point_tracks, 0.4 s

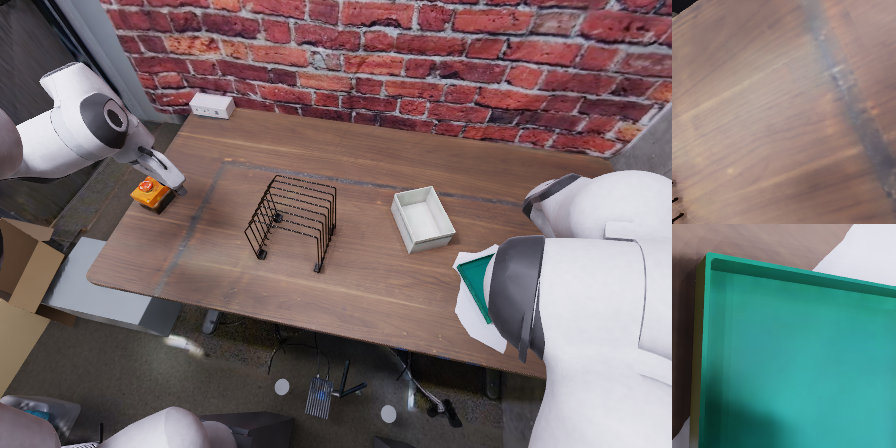R 444 139 783, -45 58 67, -83 1 -56, 78. L -394 -92 744, 28 60 75, -77 -33 55, 78. Camera 791, 0 -51 -86
0: (556.8, 254.5, 0.702)
1: (521.9, 277.2, 0.811)
2: (502.2, 281.4, 0.756)
10: (133.0, 145.9, 0.654)
11: (161.9, 180.4, 0.771)
12: (181.6, 191.0, 0.718)

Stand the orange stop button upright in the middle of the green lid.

0: (566.5, 251.2, 0.693)
1: (530.9, 274.0, 0.803)
2: (510.7, 278.7, 0.750)
10: (127.4, 139.2, 0.679)
11: (153.2, 171.5, 0.797)
12: (172.1, 184.8, 0.748)
